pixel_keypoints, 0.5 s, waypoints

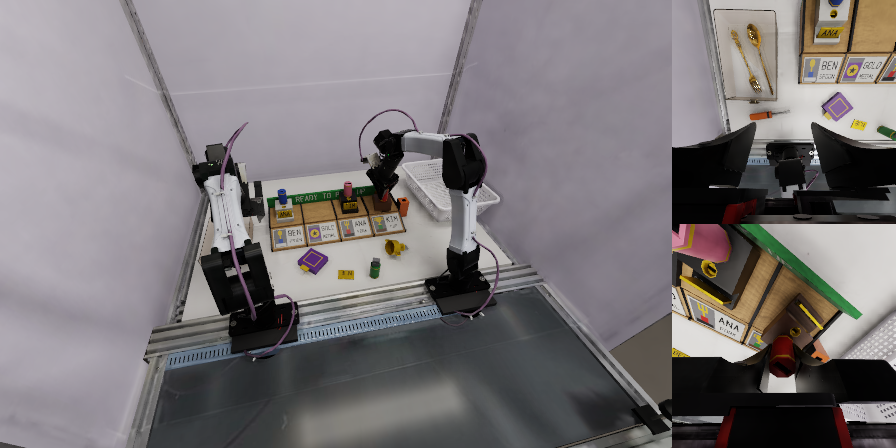R 184 -120 1077, -24 53 81, 71 -47 52, 32. L -271 -16 800, -11 22 97, 98 -14 14, 89. Camera 756, 0 -74 -68

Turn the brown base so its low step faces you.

R557403458545437475550436455 L398474500428488501387496499
